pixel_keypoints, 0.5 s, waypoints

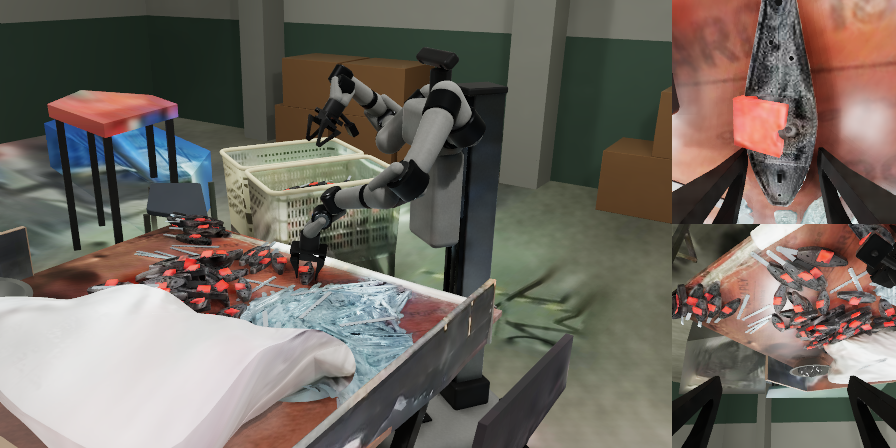R -66 -256 2081, -53 85 7, 37 31 -88, 89. L -85 147 1960, -10 91 41, 99 12 -2, 50. Camera 825, 0 -94 -34

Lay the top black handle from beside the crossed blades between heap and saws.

L474491493487551493455546493
